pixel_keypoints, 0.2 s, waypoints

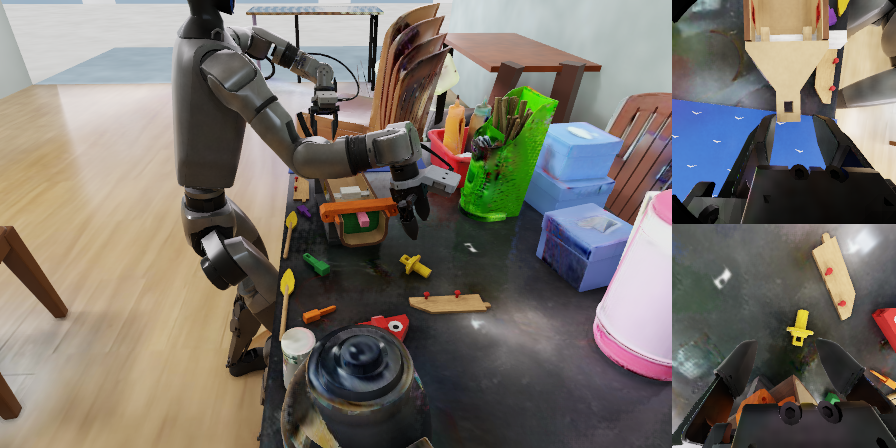R 158 4 796, 30 87 38, -44 48 -76, 64. L -30 -239 1141, 4 100 6, -99 5 -15, 41. Camera 519, 0 -84 -54

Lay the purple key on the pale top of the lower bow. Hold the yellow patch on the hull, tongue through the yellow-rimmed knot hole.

R566437497585509500565541501 L485290489478358488500355490
